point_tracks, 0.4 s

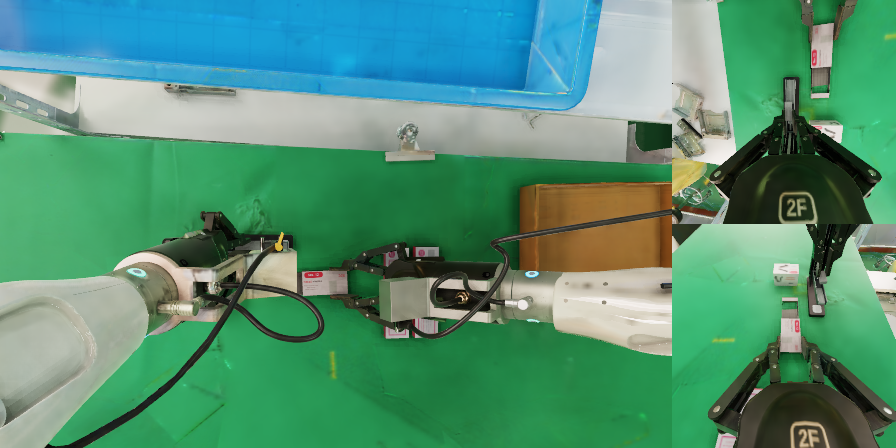R 5 87 666, -81 2 58, -4 -100 -2, 36. L -130 31 612, 12 -11 99, 0 99 11, 11. Camera 679, 9 1 -100
0: (413.2, 287.9, 0.596)
1: (339.8, 301.4, 0.666)
2: (338.4, 263.7, 0.665)
10: (205.0, 264.9, 0.494)
11: (241.1, 258.3, 0.614)
12: (240.5, 235.7, 0.611)

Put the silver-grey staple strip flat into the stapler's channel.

0: (413.2, 287.9, 0.596)
1: (339.8, 300.9, 0.666)
2: (338.5, 264.4, 0.665)
10: (202.6, 265.3, 0.499)
11: (239.5, 255.8, 0.618)
12: (239.2, 238.0, 0.615)
